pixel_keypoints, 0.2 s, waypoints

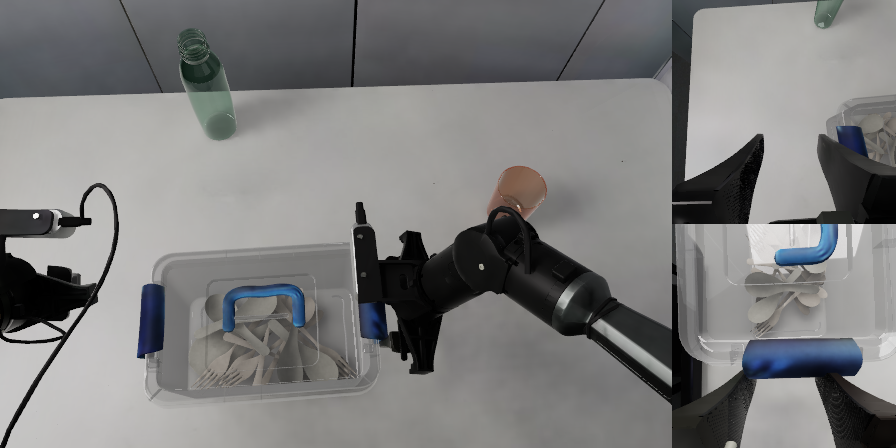R 64 115 708, -37 40 84, -2 -91 42, 59. L -322 65 628, -2 -9 100, 100 -5 1, 50. Camera 834, 0 -40 -92

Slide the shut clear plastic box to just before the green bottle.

R596589469546682473542582474 L148627500245585500177590500
